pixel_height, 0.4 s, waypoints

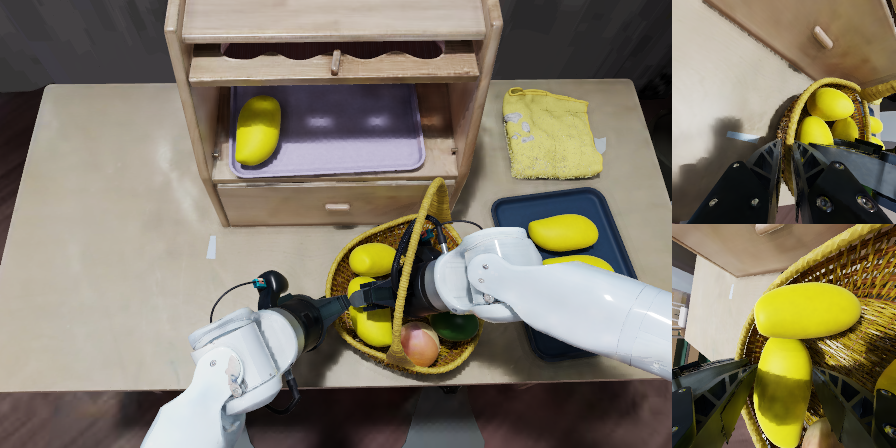R 64 800 223, -58 81 11, 80 55 23, 59. L 1 792 210, 41 79 45, 79 -56 24, 11. Camera 870, 1 91 41, 100 -1 0

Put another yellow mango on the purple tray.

R377300088499499504483 L331309078500500500489
